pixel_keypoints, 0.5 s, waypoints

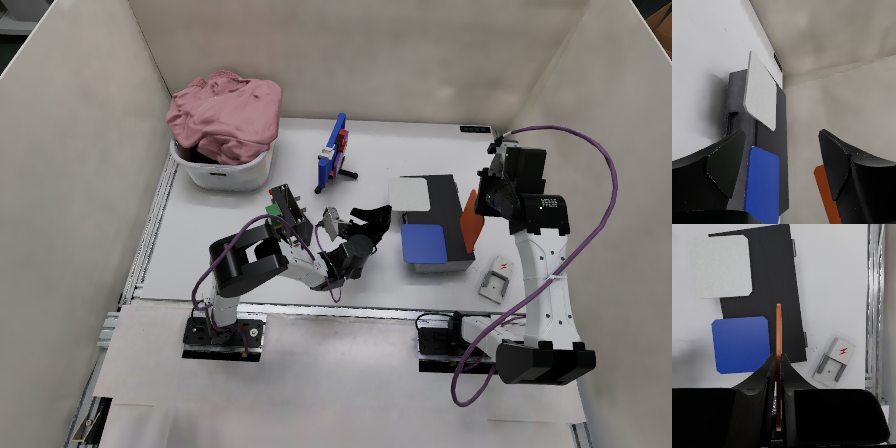R 334 -52 840, 4 -27 96, 100 7 -2, 4. L 116 -22 964, 27 -79 55, 31 -47 -83, 75. Camera 988, 2 -48 -87

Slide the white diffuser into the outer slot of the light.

R662491503636472502643472503 L539547557553478545545503546
